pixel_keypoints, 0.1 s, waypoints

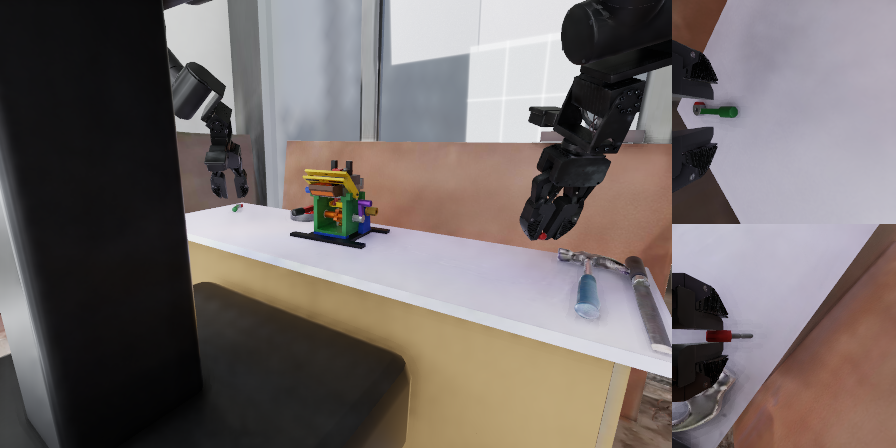R 377 17 637, -2 82 58, 100 -1 5, 12. L -314 -89 1051, -6 74 67, -99 3 -12, 29. Camera 231, 0 -97 -25

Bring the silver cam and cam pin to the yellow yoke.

R730426499698514501709513500 L391408505388459503407458504
